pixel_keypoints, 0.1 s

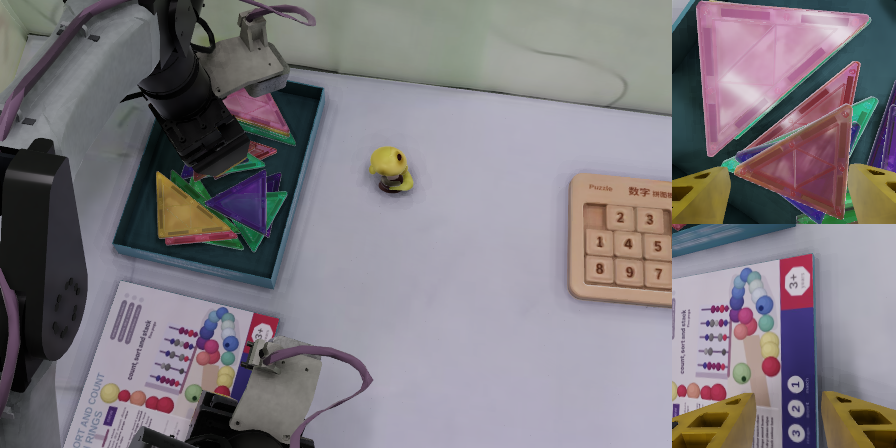R -83 168 747, -16 -22 96, 92 32 23, 33. L -131 -96 864, 13 29 95, 53 79 -32, 61. Camera 817, 0 -35 -94

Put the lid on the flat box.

R417874500376769499438794500 L323282454386398464338324459
